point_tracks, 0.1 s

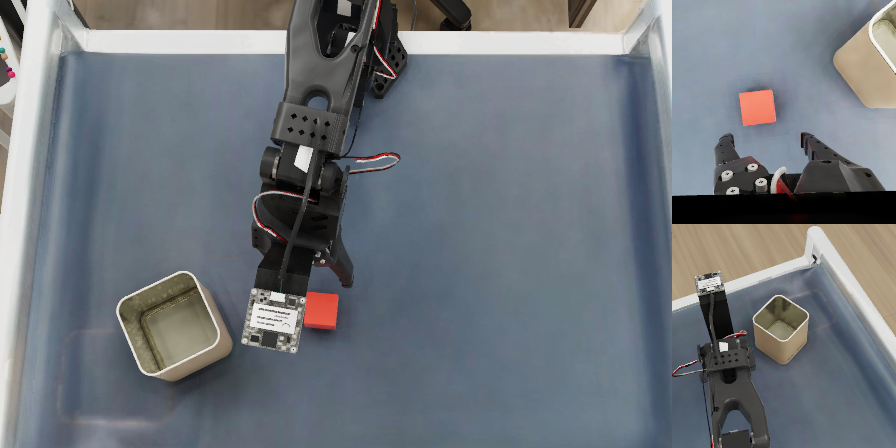R -32 42 669, -7 52 85, -98 -20 4, 50. Camera 713, 0 -26 -96
0: (305.7, 197.6, 0.567)
1: (338.7, 277.9, 0.668)
2: (263.2, 262.1, 0.670)

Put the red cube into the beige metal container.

0: (315.1, 211.3, 0.567)
1: (347.5, 289.7, 0.667)
2: (271.9, 276.1, 0.669)
